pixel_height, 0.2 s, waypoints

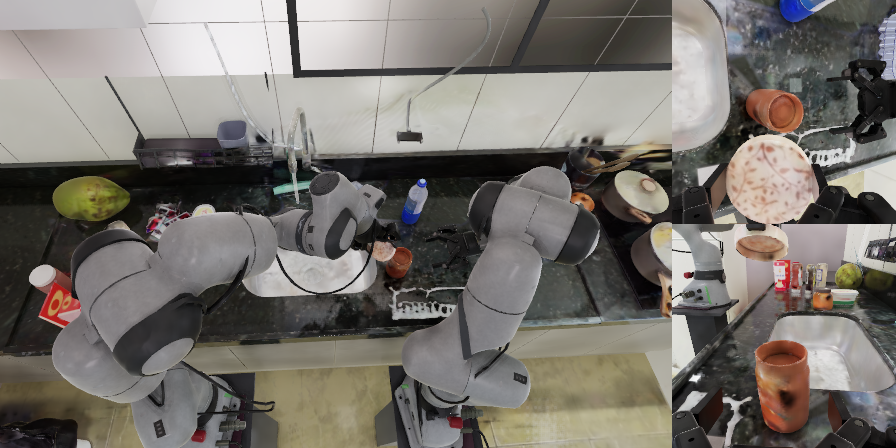R 304 1042 547, -95 28 -11, -11 1 99, 88. L 141 923 501, 46 89 5, 89 -46 1, 71. Camera 1158, 1 85 53, 100 -1 0

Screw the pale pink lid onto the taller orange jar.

R421259063501500501499 L394256205494498516460
